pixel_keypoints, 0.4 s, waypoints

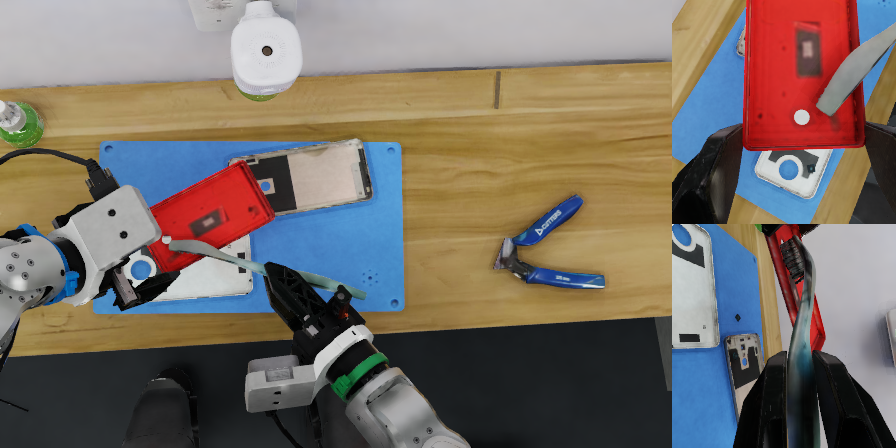R -57 49 735, -65 -66 39, 12 -59 -80, 15. L -171 18 743, 50 -16 85, 50 86 -13, 65. Camera 864, 6 -17 -98

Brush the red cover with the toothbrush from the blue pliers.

R512673490431543492430525508 L215569499328559503307500496
